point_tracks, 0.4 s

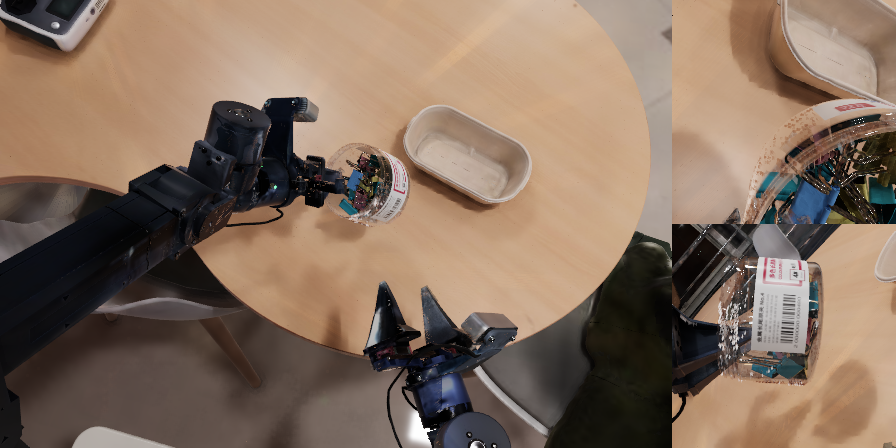R 84 87 633, -26 -87 42, 65 17 74, 88. L -6 -64 710, 68 -14 72, 74 18 -65, 13. Camera 760, -1 -36 -93
0: (441.7, 399.9, 0.582)
1: (380.5, 294.4, 0.593)
2: (431.0, 300.5, 0.673)
10: (261.4, 183.5, 0.623)
11: (340.7, 177.3, 0.699)
12: (322.7, 174.2, 0.721)

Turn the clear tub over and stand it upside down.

0: (427.9, 371.9, 0.599)
1: (368.3, 270.0, 0.610)
2: (418.7, 278.7, 0.690)
10: (261.5, 183.4, 0.623)
11: (337.3, 176.4, 0.703)
12: (326.2, 174.6, 0.716)
